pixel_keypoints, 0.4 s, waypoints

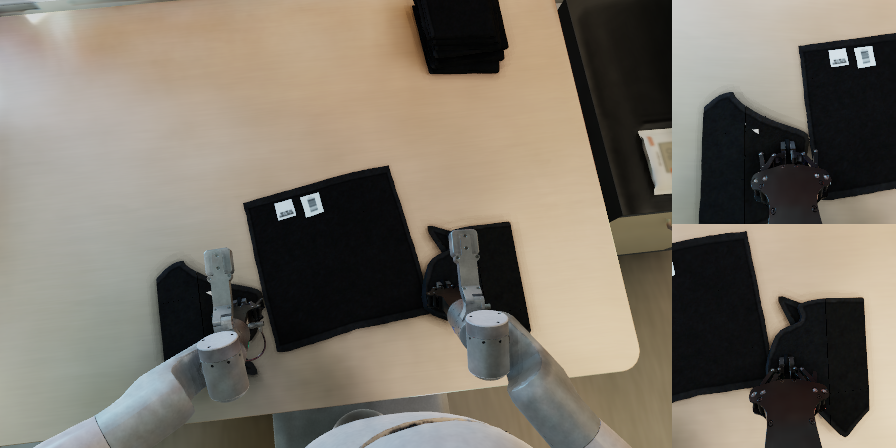R 206 121 1006, -4 -21 98, 99 -10 2, 9. L -182 155 1004, -9 -20 98, 98 -19 5, 9. Camera 1032, 0 -26 -97

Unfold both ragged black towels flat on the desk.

R664620438622586439633585444 L362664432391618436381622441
